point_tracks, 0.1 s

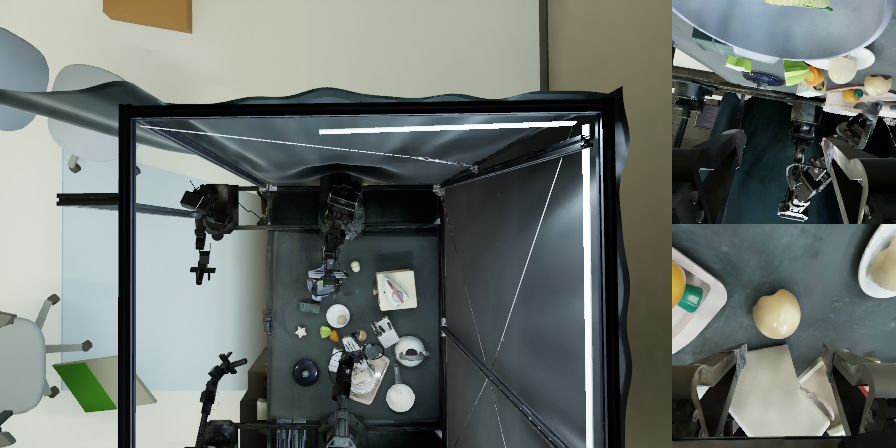R 113 479 1942, 40 -40 82, -48 -86 -19, 63. L -43 283 1879, -9 92 38, 99 3 15, 63. Camera 2008, -2 -2 -100
0: (352.2, 356.0, 1.843)
1: (367.4, 345.8, 1.950)
2: (358.2, 329.7, 1.934)
10: (327.8, 267.5, 1.833)
11: (335.5, 293.7, 1.885)
12: (315.2, 293.4, 1.873)

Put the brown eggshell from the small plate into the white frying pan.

0: (351.6, 355.8, 1.840)
1: (366.2, 346.0, 1.948)
2: (358.1, 329.6, 1.930)
